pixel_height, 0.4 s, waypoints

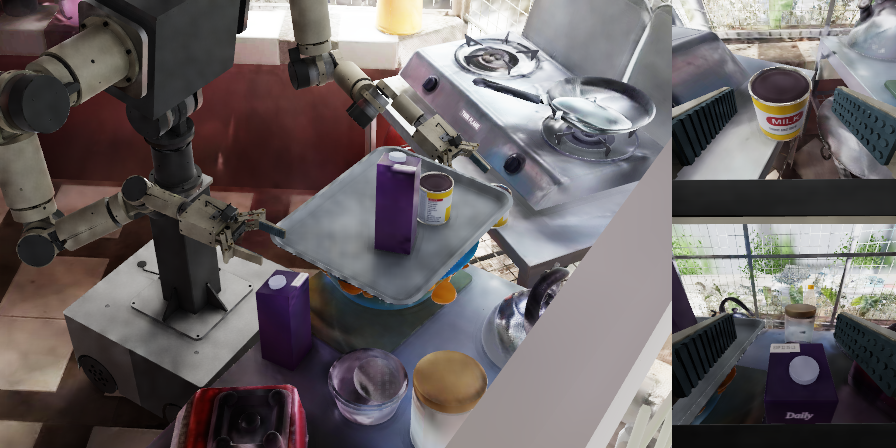R -115 1066 1230, 89 8 -46, -46 0 -89, 75. L 335 1237 1674, 68 42 -60, -66 0 -75, 75. Base. Camera 1326, 0 63 77, 100 0 0

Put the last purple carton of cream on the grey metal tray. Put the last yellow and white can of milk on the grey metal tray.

R265255249500502500501 L479186069500497500501
